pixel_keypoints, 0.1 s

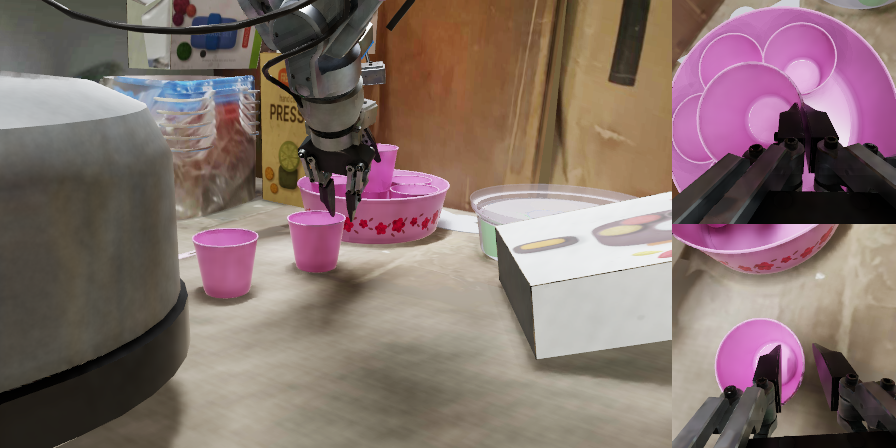R 8 -16 853, 8 69 72, 91 24 -34, 27. L 65 -107 1018, 50 80 32, -6 40 -91, 3. Camera 291, 1 -96 -26

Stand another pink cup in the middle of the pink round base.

R499399504489496504524509502 L502328508538427510538422505
